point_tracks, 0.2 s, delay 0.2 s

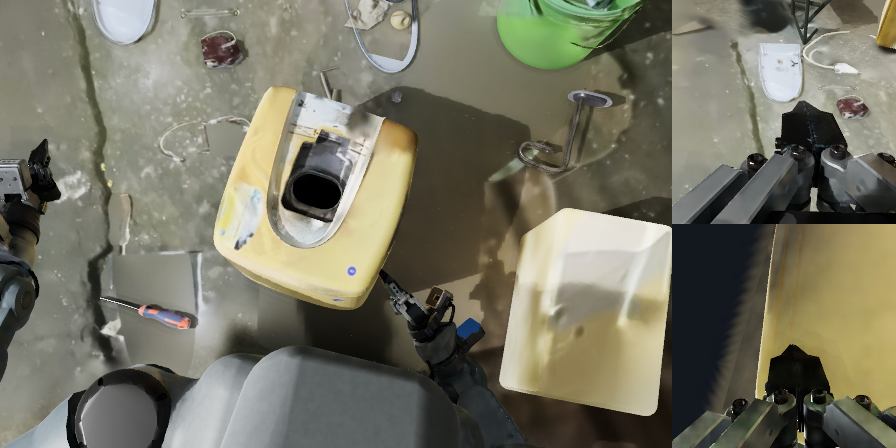R 83 89 1168, -58 -75 -32, -31 -16 94, 0. L -483 -133 1061, -3 -80 60, 100 -3 0, 0. Camera 1443, 0 -21 -98
0: (416.7, 319.0, 1.206)
1: (383.6, 274.0, 1.159)
2: (379.5, 271.5, 1.178)
10: (26.3, 199.8, 0.989)
11: (51.1, 143.5, 1.061)
12: (39.1, 143.9, 1.061)

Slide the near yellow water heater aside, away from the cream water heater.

0: (417.7, 318.0, 1.206)
1: (384.7, 273.0, 1.159)
2: (380.6, 270.5, 1.177)
10: (26.4, 199.8, 0.989)
11: (51.3, 143.5, 1.061)
12: (39.2, 143.9, 1.061)
